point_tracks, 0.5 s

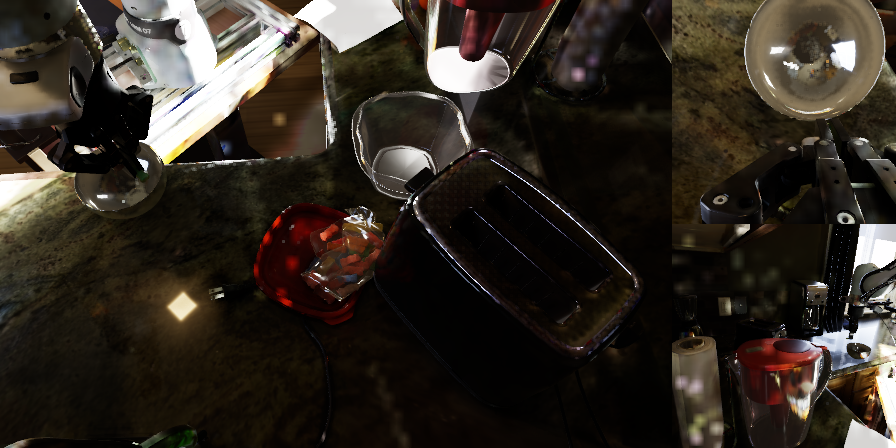R -259 -74 543, -3 45 89, 56 -73 39, 7. Camera 568, 0 -46 -89
0: (83.4, 98.0, 0.436)
1: (122.5, 172.9, 0.538)
2: (138.4, 158.4, 0.548)

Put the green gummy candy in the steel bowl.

0: (60.1, 101.6, 0.474)
1: (103.5, 168.7, 0.578)
2: (114.6, 158.3, 0.586)
